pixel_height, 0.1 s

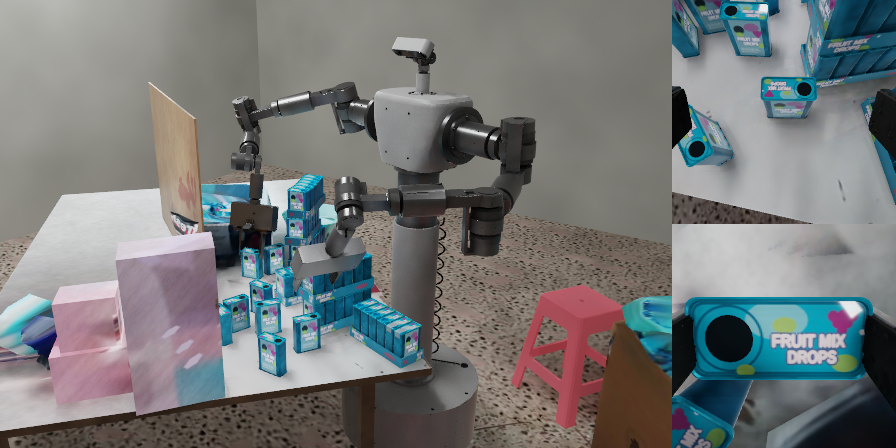R -298 831 1980, -9 97 -23, -92 0 38, 70. L -56 681 1427, -28 76 58, 91 1 42, 94. Camera 922, 0 34 94, 100 0 0

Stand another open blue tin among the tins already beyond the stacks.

R251253091500500500493 L314282241500500500501
